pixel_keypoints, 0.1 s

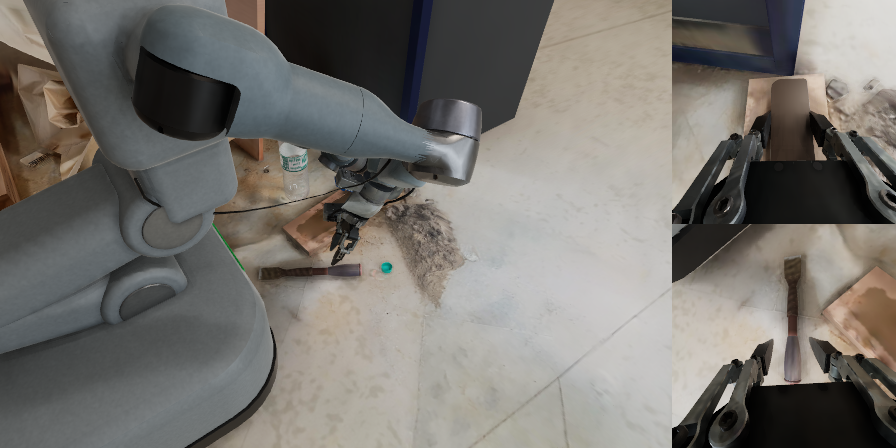R -8 79 1163, -42 72 56, -7 -64 76, 53. L 140 -138 1421, 45 19 87, 70 53 -48, 49. Camera 993, 0 -67 -74

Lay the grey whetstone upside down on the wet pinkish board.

R518495500498559503496533498 L530416501548435508542429493
